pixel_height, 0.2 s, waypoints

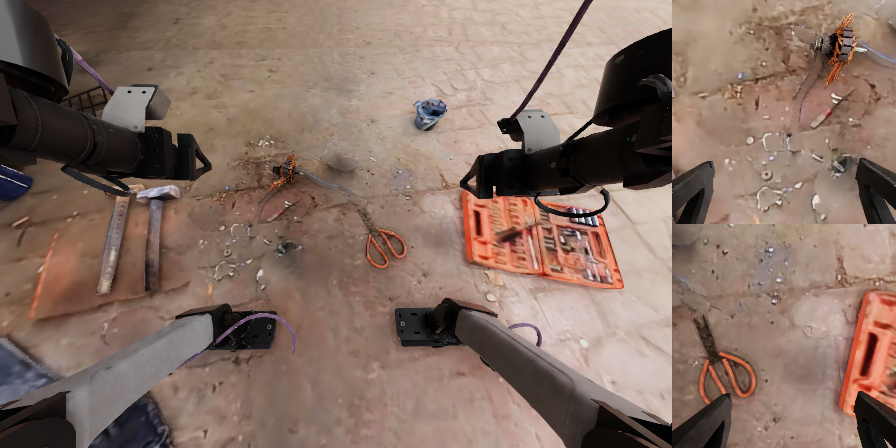R 281 301 205, -5 91 42, 100 2 6, 72. L -280 276 226, 1 89 46, 100 0 -3, 83. Camera 560, 0 93 37, 100 0 0

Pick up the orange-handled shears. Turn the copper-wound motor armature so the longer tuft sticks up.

R468189234510483502492 L203162258501494501497
